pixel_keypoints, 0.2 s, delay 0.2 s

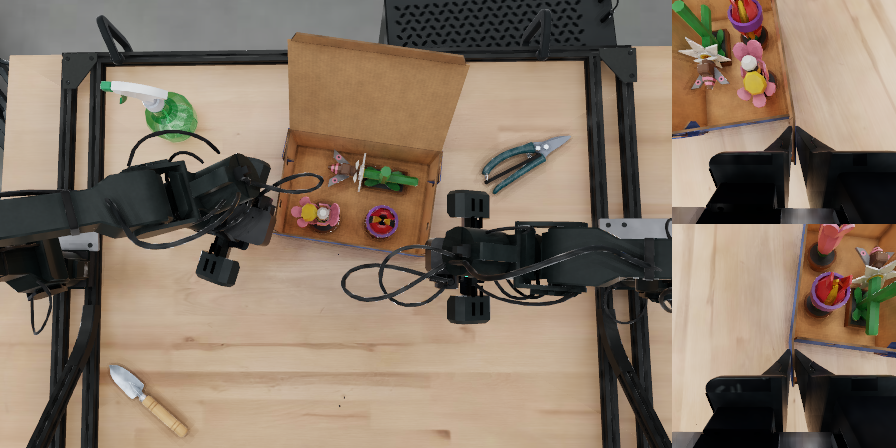R 162 51 762, -41 6 91, 2 -100 7, 3. L -119 7 774, 45 19 87, -29 96 -6, 3. Camera 847, -2 -9 -100

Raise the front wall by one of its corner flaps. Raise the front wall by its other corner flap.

R657545501603555500603538500 L374479501423513500427498500
